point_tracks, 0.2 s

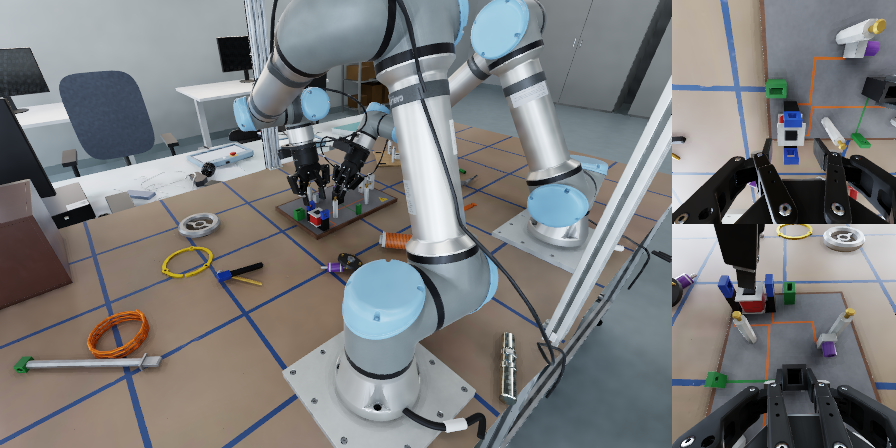R 9 -107 1151, -43 89 14, -64 -41 65, 31. L -65 -74 1007, 18 92 36, 76 -36 54, 58. Camera 579, -1 -84 -54
0: (353.6, 161.8, 1.134)
1: (343.5, 195.9, 1.134)
2: (333.9, 190.8, 1.168)
10: (306.4, 161.3, 0.965)
11: (324.7, 195.9, 1.028)
12: (304.5, 204.1, 0.986)

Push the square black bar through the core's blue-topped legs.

0: (353.7, 161.8, 1.134)
1: (340.5, 194.3, 1.144)
2: (336.8, 192.3, 1.157)
10: (307.8, 158.6, 0.934)
11: (326.1, 194.6, 0.999)
12: (304.0, 202.5, 0.961)
